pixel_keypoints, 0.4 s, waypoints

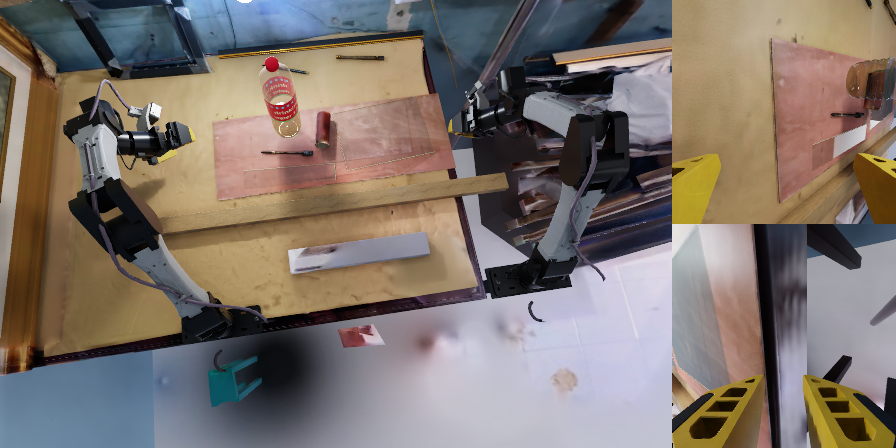R 345 -272 1068, -63 9 77, 78 7 62, 27. L -404 -206 964, 58 -14 80, 76 -24 -60, 93. Camera 974, 0 -25 -97

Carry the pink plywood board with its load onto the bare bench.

R682312430627325416648340455 L298381500357370500333397503
